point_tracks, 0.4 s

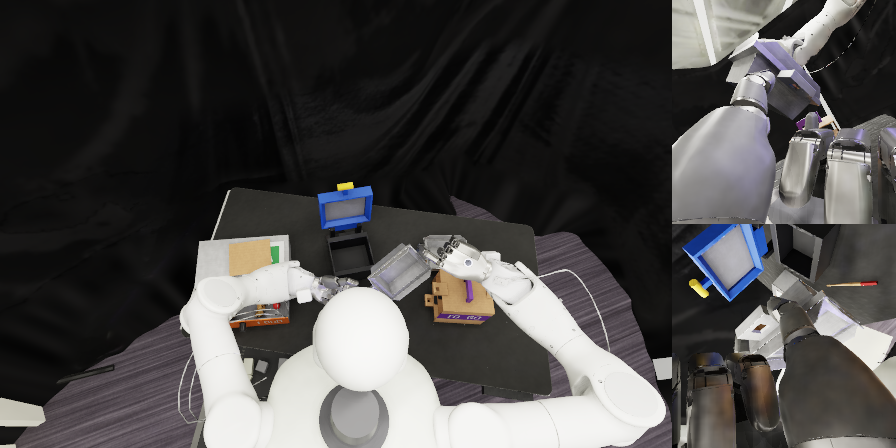R 253 74 1021, -50 -26 83, 61 58 55, 38, tips -44 -75 204, -42 -125 202, -23 -72 106, -6 -78 95, 15 -80 89. L 71 194 1075, 68 1 -74, 60 57 56, 54, tips -50 67 200, -48 135 201, -18 76 104, 0 81 93, 21 83 87. Camera 1243, 0 -48 -88
0: (461.3, 265.9, 0.922)
1: (422.4, 245.0, 1.006)
2: (432.2, 256.3, 1.037)
3: (-0.044, -0.075, 0.204)
4: (-0.042, -0.125, 0.202)
5: (-0.023, -0.072, 0.106)
6: (-0.006, -0.078, 0.095)
7: (0.015, -0.080, 0.089)
10: (332.7, 285.1, 1.164)
11: (367.4, 296.3, 1.096)
12: (353.0, 284.6, 1.054)
13: (-0.050, 0.067, 0.200)
14: (-0.048, 0.135, 0.201)
15: (-0.018, 0.076, 0.104)
16: (0.000, 0.081, 0.093)
17: (0.021, 0.083, 0.087)

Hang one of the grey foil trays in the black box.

0: (457.6, 262.8, 0.926)
1: (423.3, 248.0, 1.024)
2: (426.8, 252.4, 1.034)
10: (311.7, 265.1, 1.149)
11: (343.5, 288.7, 1.105)
12: (330.9, 282.1, 1.045)
